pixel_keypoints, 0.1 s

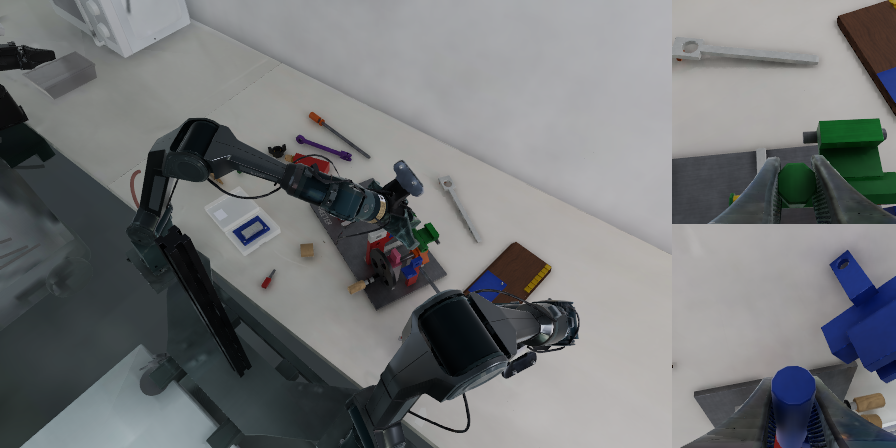R 241 191 860, -38 20 90, -87 26 -42, 17. L 157 -11 926, 65 14 75, 42 75 -51, 18. Camera 907, 0 -58 -81

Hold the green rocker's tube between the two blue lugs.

R668646500627644496619650504 L544478503577498509573487499
